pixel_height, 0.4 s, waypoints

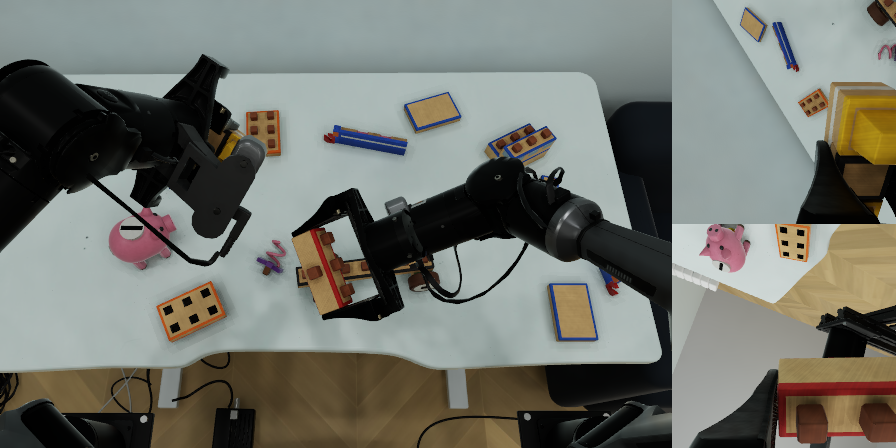R -14 583 195, -84 51 -18, 36 28 -89, 95. L -116 450 293, 28 82 50, -52 56 -65, 31. Camera 854, 1 92 40, 100 -1 0

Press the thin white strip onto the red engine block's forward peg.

R319272272498500500459 L234184430507523494469
